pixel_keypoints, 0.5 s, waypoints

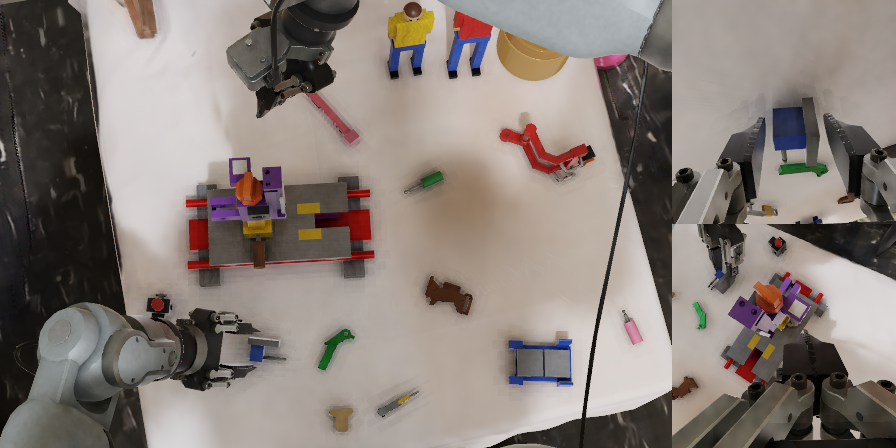R -74 -114 1112, -33 47 82, -62 -76 19, 0. L -103 154 1340, 50 10 86, 11 -99 5, 38. Camera 1359, 0 -24 -97

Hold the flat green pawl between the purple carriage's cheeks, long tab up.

R464225500433343500422321500 L339685500402647500397722500
